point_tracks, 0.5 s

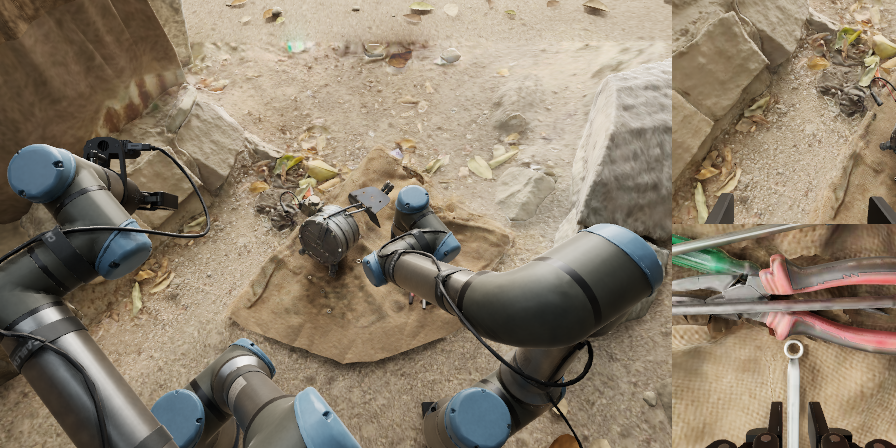R 195 109 1199, 6 56 83, -18 82 -54, 20. L -377 -36 817, 1 8 100, 100 -1 -1, 87. Camera 1110, -1 -55 -83
0: (404.2, 239.3, 1.099)
1: (401.5, 254.7, 1.209)
2: (400.3, 266.1, 1.188)
10: (118.9, 197.8, 0.697)
11: (177.5, 206.0, 0.816)
12: (125.2, 206.4, 0.817)

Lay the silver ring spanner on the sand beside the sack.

0: (403.1, 244.5, 1.123)
1: (401.0, 259.1, 1.233)
2: (399.6, 270.4, 1.212)
